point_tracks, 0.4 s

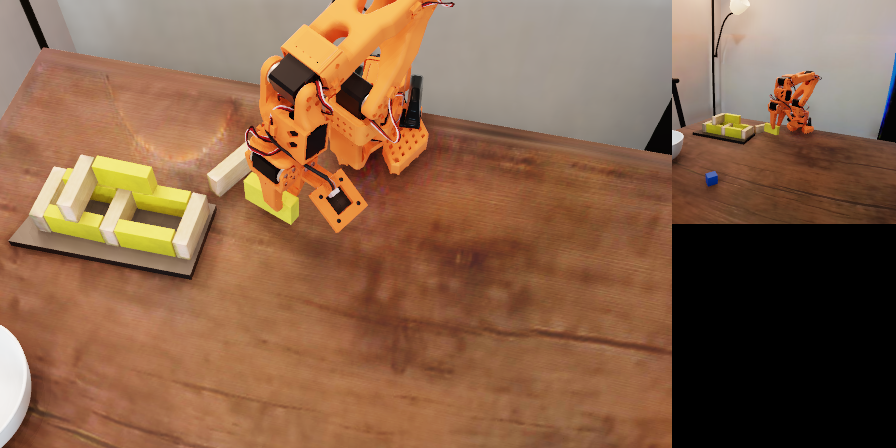R -55 -22 783, -8 58 81, 67 -57 48, 15. Camera 700, 0 -54 -84
0: (282.2, 116.5, 0.686)
1: (266.8, 211.3, 0.775)
2: (291.7, 191.5, 0.791)

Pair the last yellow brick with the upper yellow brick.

0: (193.7, 112.1, 0.644)
1: (190.1, 210.5, 0.734)
2: (202.9, 196.5, 0.745)
